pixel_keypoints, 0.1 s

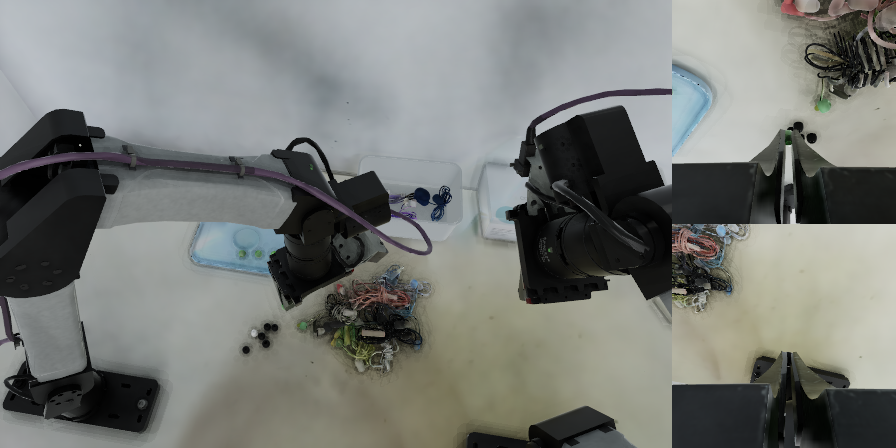R 217 72 562, -4 14 99, 99 -9 6, 4. L -66 112 725, 0 53 85, 49 74 -47, 5. Camera 715, 0 -53 -85

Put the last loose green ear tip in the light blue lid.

R746591500682595500698593499 L447556502457622503451605500
